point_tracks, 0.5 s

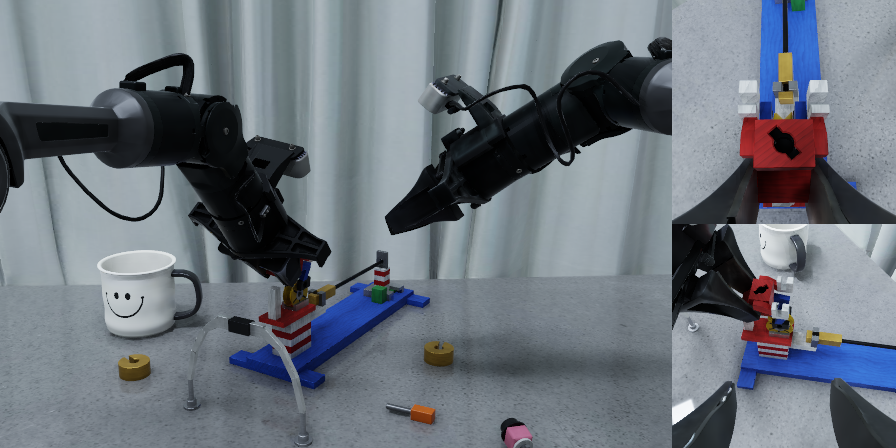R 72 -13 726, -74 47 47, 40 -25 88, 49. L -60 48 763, 26 58 77, 84 25 -48, 24. Camera 369, 0 -96 -27
0: (507.8, 149.4, 0.669)
1: (395.7, 219.5, 0.695)
2: (417.0, 203.4, 0.756)
10: (239.0, 201.3, 0.671)
11: (297.2, 274.9, 0.753)
12: (264.1, 263.2, 0.774)

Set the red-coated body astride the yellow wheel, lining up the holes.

0: (508.0, 149.3, 0.669)
1: (395.9, 219.4, 0.695)
2: (417.2, 203.3, 0.756)
10: (231.7, 201.2, 0.675)
11: (290.2, 273.6, 0.757)
12: (265.8, 266.6, 0.773)
